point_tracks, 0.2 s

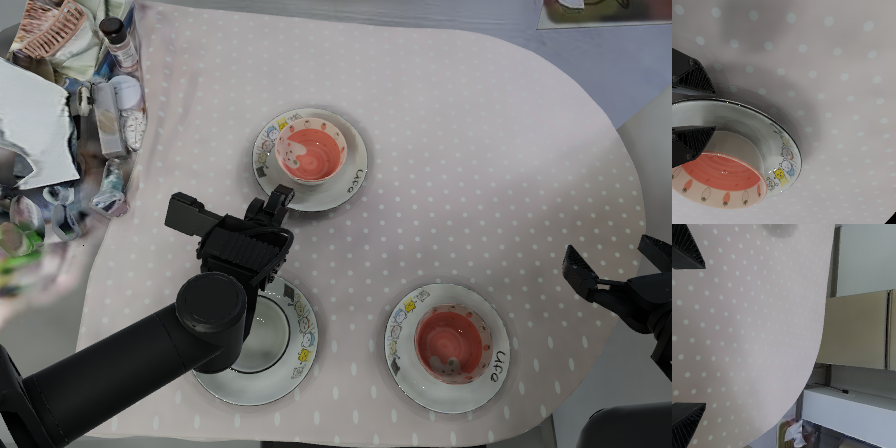R 384 21 753, -16 -57 81, 99 -13 10, 108. L -89 -33 877, 13 -32 94, 31 -89 -34, 31. Camera 878, 8 -34 -94
0: (655.9, 295.1, 0.656)
1: (559.8, 244.5, 0.746)
2: (642.6, 232.9, 0.760)
10: (264.7, 227.1, 0.764)
11: (287.4, 190.4, 0.868)
12: (279.0, 217.6, 0.885)

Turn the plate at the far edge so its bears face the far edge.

10: (289.0, 238.0, 0.767)
11: (300.4, 198.8, 0.872)
12: (295.7, 227.8, 0.889)
